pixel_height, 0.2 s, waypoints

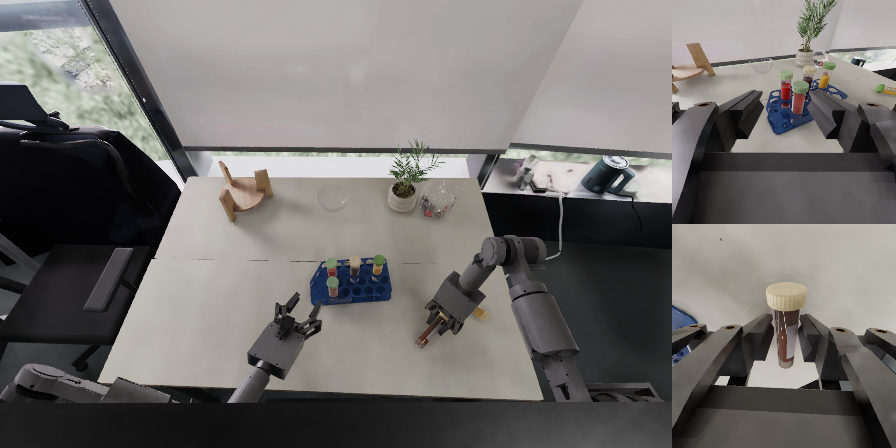R 266 893 316, -11 99 -8, 66 1 -75, 27. L -92 794 343, 36 36 86, 92 0 -38, 52. Base. Camera 945, -2 80 60, 100 2 0

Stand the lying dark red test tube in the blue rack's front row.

R433323064507488492486 L307302151500500500501 B500500500
